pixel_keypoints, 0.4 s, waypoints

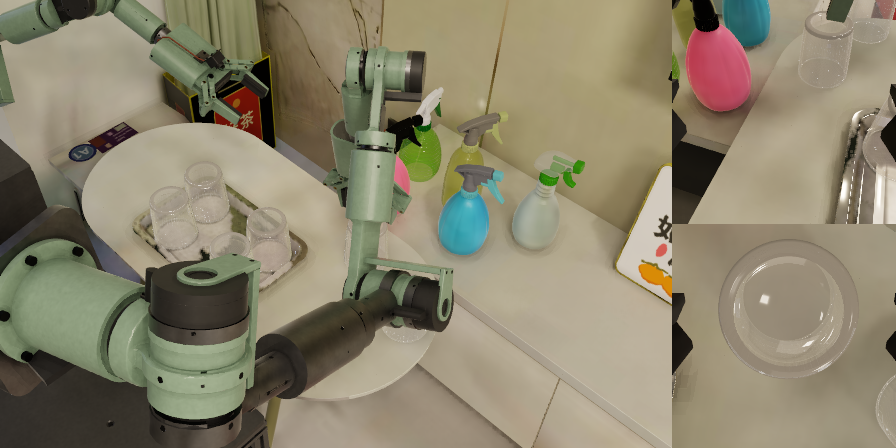R 56 -23 1300, 9 57 81, 88 34 -33, 73. L -150 -211 1359, 79 61 1, -48 63 -60, 74. Camera 1044, 0 -69 -72

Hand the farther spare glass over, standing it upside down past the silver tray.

R528446527508495525557522525 L365265500402348499432304501
